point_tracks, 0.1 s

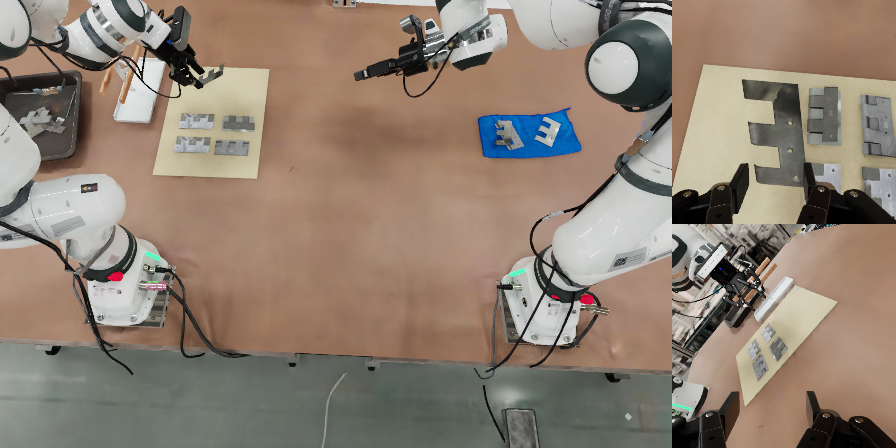R 66 -392 1101, -90 16 41, 34 -34 88, 63. L -388 -414 1180, 42 36 83, 5 91 -42, 51. Camera 1067, 2 -37 -93
0: (404.7, 61.9, 1.052)
1: (356.3, 76.5, 1.065)
2: (365.3, 75.8, 1.137)
10: (167.2, 48.3, 1.080)
11: (198.3, 87.9, 1.165)
12: (200.5, 68.9, 1.195)

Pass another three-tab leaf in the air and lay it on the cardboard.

0: (421.5, 64.4, 1.039)
1: (372.7, 81.2, 1.063)
2: (383.8, 81.4, 1.134)
10: (162.5, 47.3, 1.083)
11: (185.2, 86.2, 1.183)
12: (187.7, 71.8, 1.202)
